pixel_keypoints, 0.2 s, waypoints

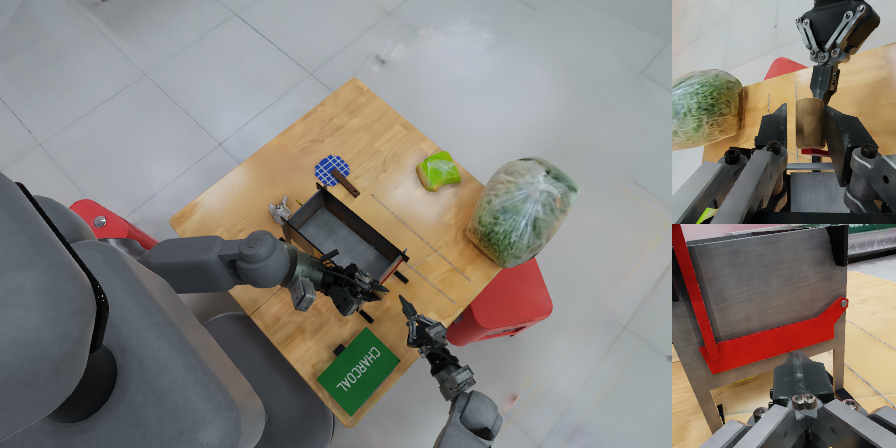R 158 180 999, -45 -74 49, 89 -42 18, 0. L 102 154 902, 81 29 51, -52 76 39, 23. Camera 1111, 0 -38 -93

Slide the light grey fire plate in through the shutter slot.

R592674500561612500568607500 L501589504538618505550595503
